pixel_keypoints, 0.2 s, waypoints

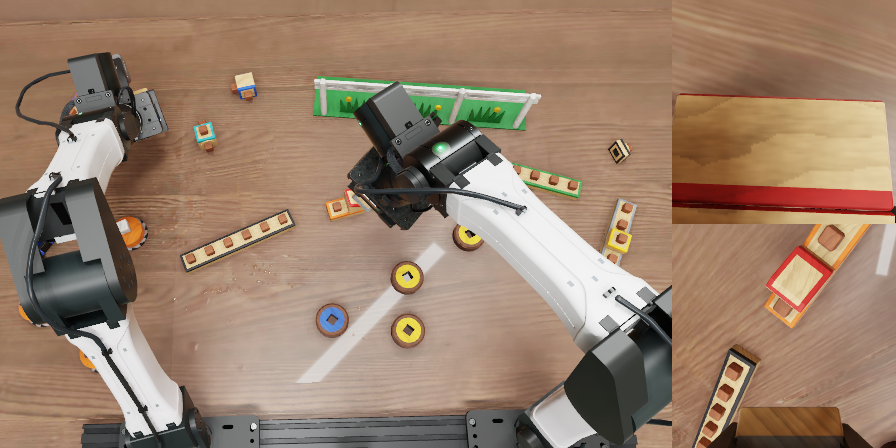R 49 -41 794, -28 9 96, 71 69 14, 31. L -339 -181 965, -13 -28 95, 95 -31 4, 63. Camera 903, 0 -33 -94

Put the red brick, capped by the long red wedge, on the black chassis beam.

R568435500530448503539464497 L267309432306293436284311445
